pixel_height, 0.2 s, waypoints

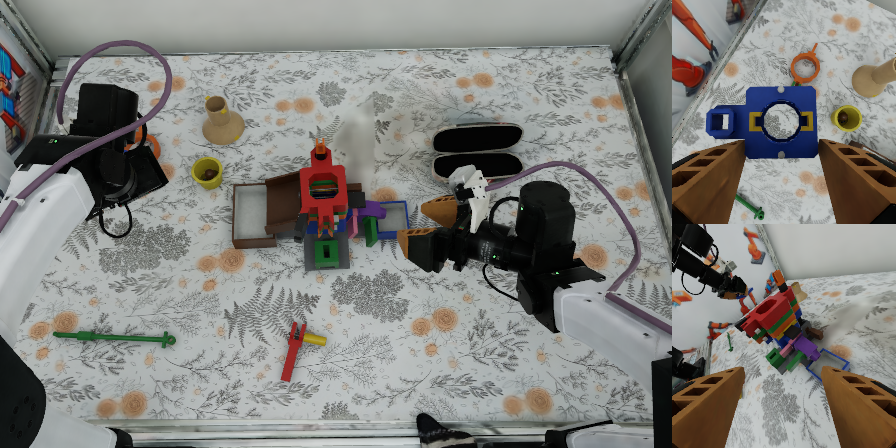R 111 705 324, -85 32 42, 53 44 73, 75. L -328 697 382, -30 88 37, 84 6 54, 68. Camera 845, -1 91 42, 100 1 0

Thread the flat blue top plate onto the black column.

R417224140500500500499 L143176167504532496488
